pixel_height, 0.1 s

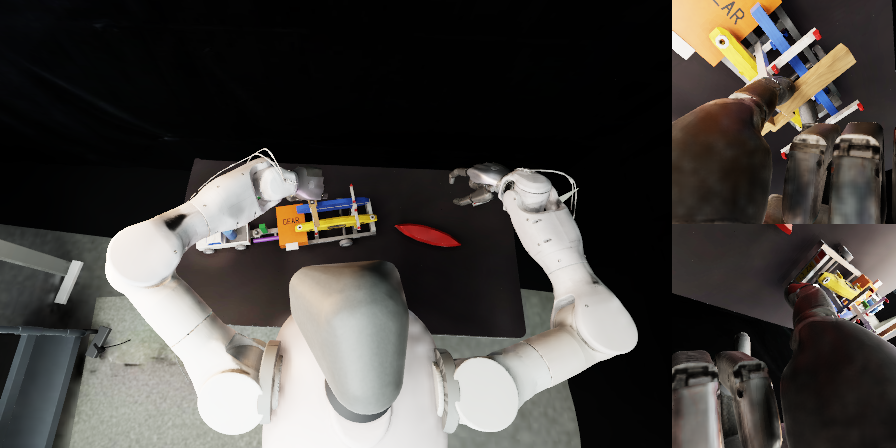R 363 934 437, -36 93 -5, 5 -3 -100, 52, tips -48 -67 196, -45 -131 200, -20 -80 98, 0 -81 92, 18 -88 81. L -70 929 422, -9 94 33, 96 0 26, 11, tips -38 86 187, -37 110 193, -16 79 100, 3 80 94, 21 85 83. Camera 1156, 0 94 34, 100 0 0

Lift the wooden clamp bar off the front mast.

R456192222500500500503t500499500i500501500 L316196232502504505489m500500500
